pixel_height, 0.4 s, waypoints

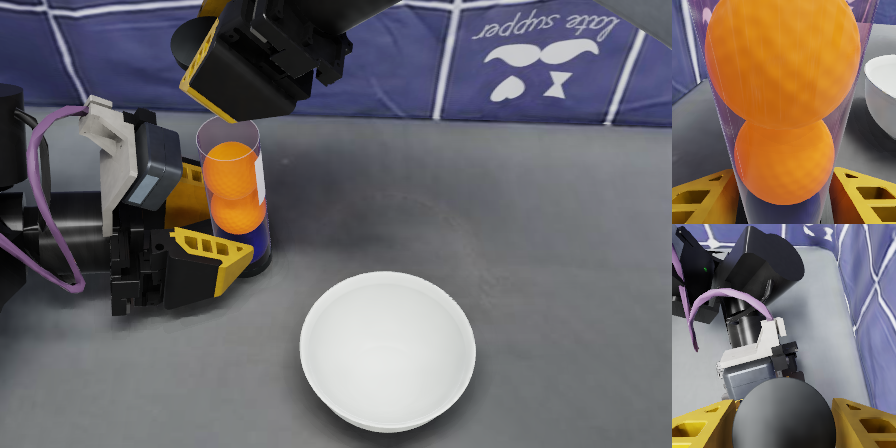R -75 383 402, -76 64 9, 9 -3 100, 44. L -74 544 392, 97 18 18, 19 -3 -98, 41. Camera 583, 0 81 59, 100 0 0

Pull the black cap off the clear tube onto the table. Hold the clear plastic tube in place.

R261071204493498498456 L227196074501500500459
